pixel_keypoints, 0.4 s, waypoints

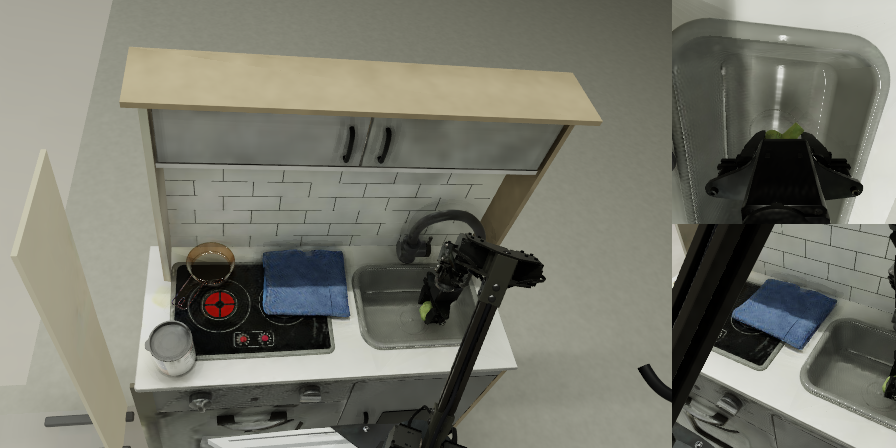R 177 162 1068, -16 63 76, 21 77 -60, 36. Camera 887, 15 -63 -76

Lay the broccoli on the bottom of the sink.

R609584517589628507592642527
